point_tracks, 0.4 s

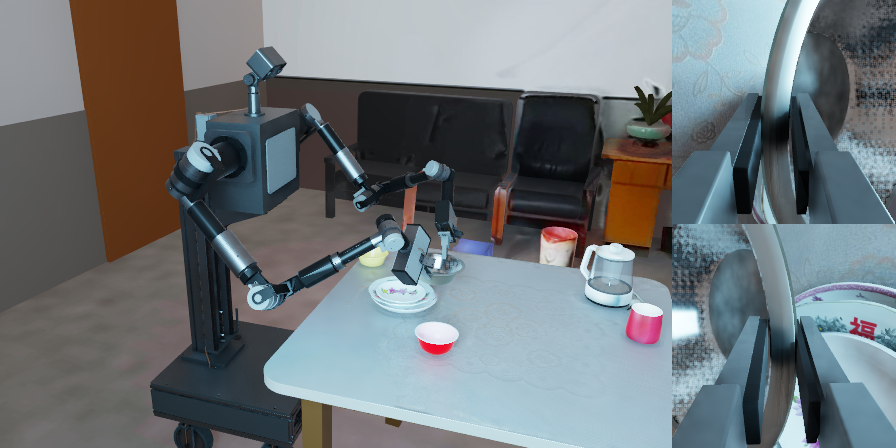R 271 148 1789, 49 52 70, -33 85 -40, 10. L 345 103 1922, -11 91 -39, -33 -41 -85, 10. Base. Head 0 46. Camera 874, 0 -94 -34
0: (411.8, 254.5, 1.704)
1: (429.3, 269.6, 1.795)
2: (426.6, 278.5, 1.783)
10: (446.3, 222.1, 1.969)
11: (444.0, 254.8, 1.909)
12: (445.6, 258.2, 1.935)
base: (0.000, 0.000, 0.000)
head: (0.000, 0.800)

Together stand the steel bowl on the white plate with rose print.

0: (404.4, 256.4, 1.702)
1: (422.2, 272.0, 1.791)
2: (419.8, 279.7, 1.781)
10: (440.0, 223.6, 1.967)
11: (437.6, 256.8, 1.909)
12: (439.1, 259.6, 1.930)
base: (0.000, 0.000, -0.001)
head: (0.000, 0.799)
